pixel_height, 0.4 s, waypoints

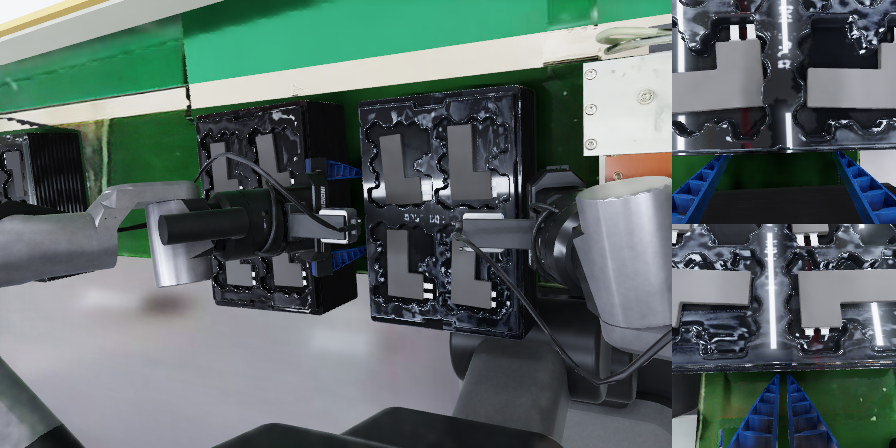R -154 715 -92, -47 88 1, -6 -4 100, 7. L -404 717 -110, 42 91 2, 7 0 -100, 101. Camera 781, -52 84 -15, 85 53 0

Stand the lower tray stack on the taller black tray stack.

R539211056499500500499 L365212056500500500500
